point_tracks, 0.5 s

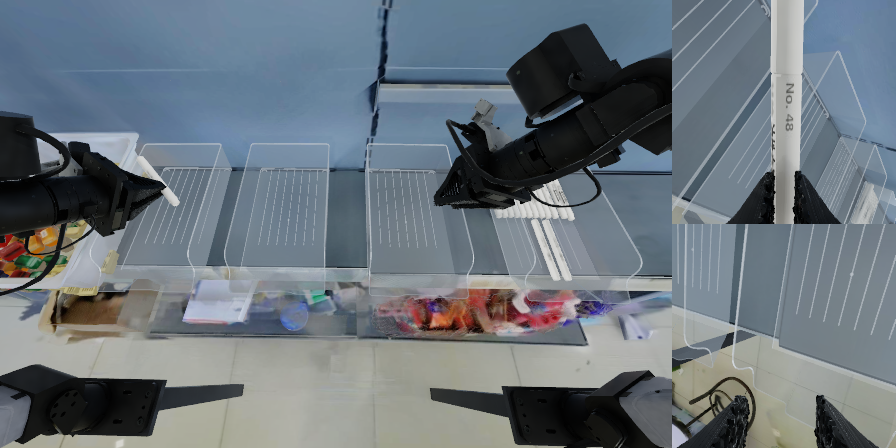R 177 -38 433, -46 32 82, 88 13 45, 35. L -298 -58 457, 35 -23 91, 49 -78 -39, 12. Camera 560, -1 -49 -87
0: (528.6, 160.3, 0.334)
1: (436.2, 196.7, 0.420)
2: (461.1, 202.6, 0.445)
10: (66.5, 199.9, 0.348)
11: (158.2, 180.6, 0.451)
12: (153.6, 196.6, 0.463)

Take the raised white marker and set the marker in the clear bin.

0: (424.1, 151.1, 0.339)
1: (336.8, 178.9, 0.395)
2: (361.0, 191.1, 0.434)
10: (149.7, 218.2, 0.334)
11: (240.1, 205.0, 0.423)
12: (233.4, 215.2, 0.437)
